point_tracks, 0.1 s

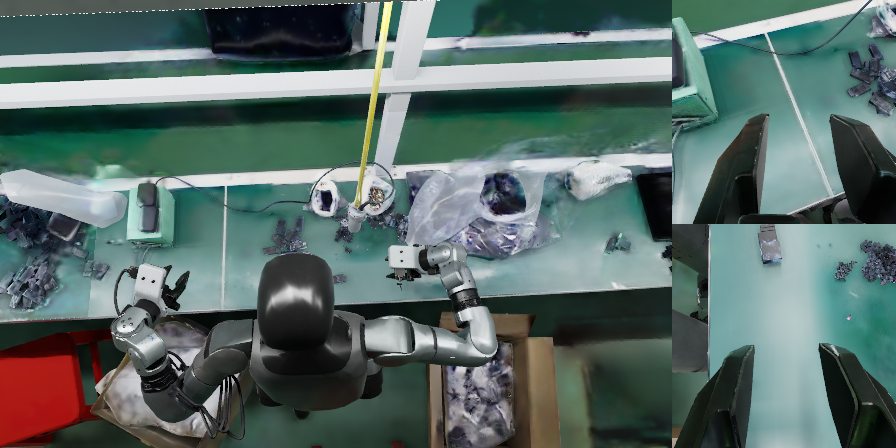R 129 104 1108, -66 22 72, 1 -95 30, 35. L -336 103 985, 26 -57 78, 95 29 -11, 35. Camera 1170, 1 -30 -96
0: (430.6, 259.1, 1.022)
1: (390.3, 278.7, 1.100)
2: (389.8, 256.3, 1.116)
10: (144.9, 313.0, 0.891)
11: (189.7, 276.4, 0.982)
12: (166.0, 268.5, 0.988)

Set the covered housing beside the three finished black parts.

0: (436.4, 257.2, 1.016)
1: (394.7, 276.0, 1.093)
2: (394.7, 253.0, 1.110)
10: (144.8, 313.0, 0.891)
11: (189.4, 276.2, 0.982)
12: (166.2, 268.5, 0.988)
